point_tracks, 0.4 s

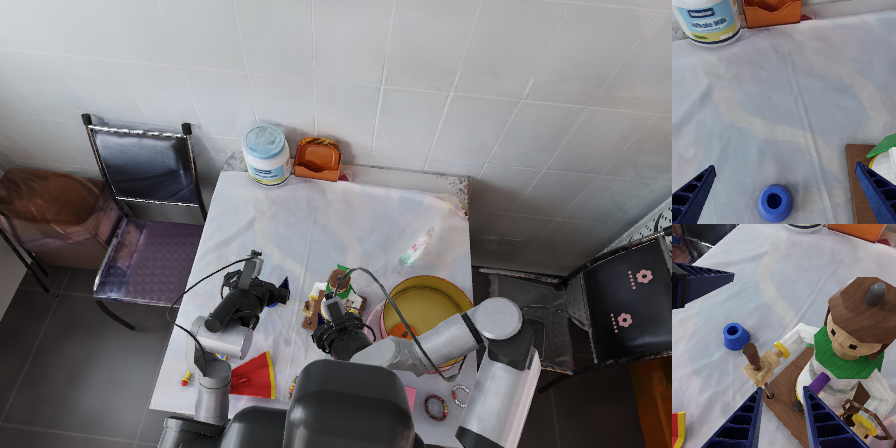R -25 224 1065, -38 -33 86, 90 -36 26, 31. L -183 132 1117, 22 -40 89, 96 26 -12, 103. Camera 1264, 2 -49 -87
0: (344.9, 339.1, 0.961)
1: (316.8, 316.3, 1.058)
2: (335.1, 308.0, 1.071)
10: (249.2, 298.7, 1.010)
11: (289.3, 280.0, 1.110)
12: (245.8, 267.1, 1.124)

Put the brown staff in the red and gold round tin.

0: (341.7, 340.6, 0.963)
1: (311.5, 319.1, 1.056)
2: (329.3, 309.1, 1.071)
